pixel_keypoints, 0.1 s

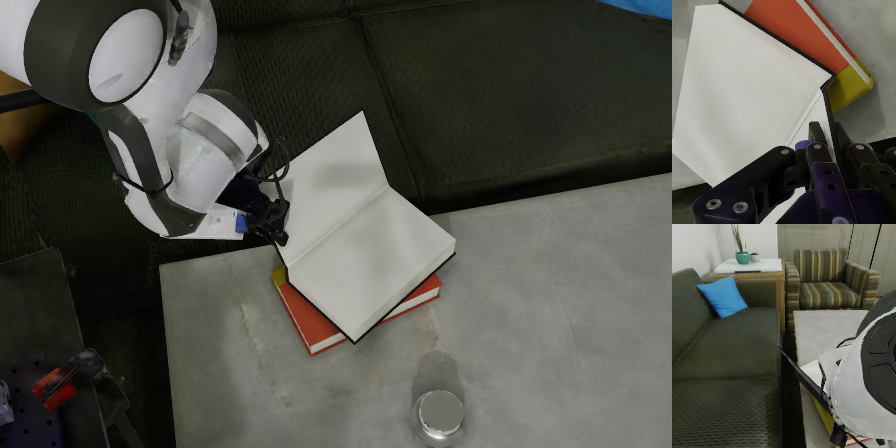R -91 21 1142, 45 56 70, -84 -1 54, 11. Camera 1093, 0 -56 -83

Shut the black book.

R402452499449520501438519496
